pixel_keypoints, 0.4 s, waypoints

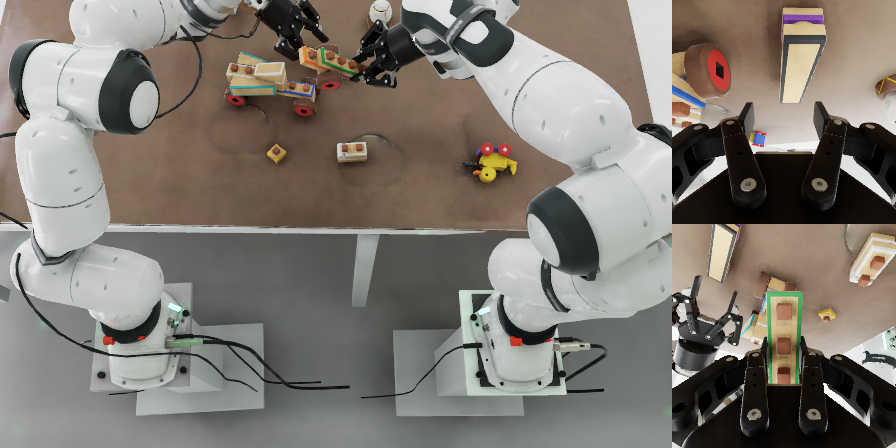R 39 -310 1165, -69 20 69, 11 98 -17, 32. L -38 -396 1313, 69 47 55, 36 -88 31, 58. Camera 1153, 0 -36 -93

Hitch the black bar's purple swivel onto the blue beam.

R570239500525267502527282508 L450190510494225512482261512
